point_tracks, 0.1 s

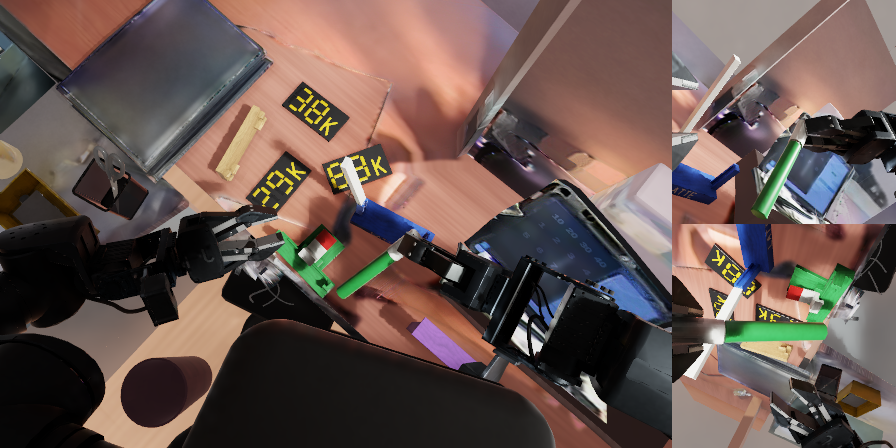R 104 30 617, -62 -37 69, -66 -22 -71, 20. L -91 6 673, 96 -27 13, 18 87 46, 33. Camera 853, 0 -20 -98
0: (496.0, 291.5, 0.534)
1: (425.0, 250.5, 0.631)
2: (407.9, 244.6, 0.603)
10: (185.7, 251.4, 0.658)
11: (275.4, 244.0, 0.685)
12: (266.2, 211.3, 0.661)

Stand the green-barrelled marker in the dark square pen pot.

0: (469.4, 291.9, 0.568)
1: (400.7, 239.8, 0.645)
2: (395.1, 235.2, 0.629)
10: (185.7, 251.5, 0.658)
11: (275.5, 244.2, 0.685)
12: (266.1, 211.1, 0.661)
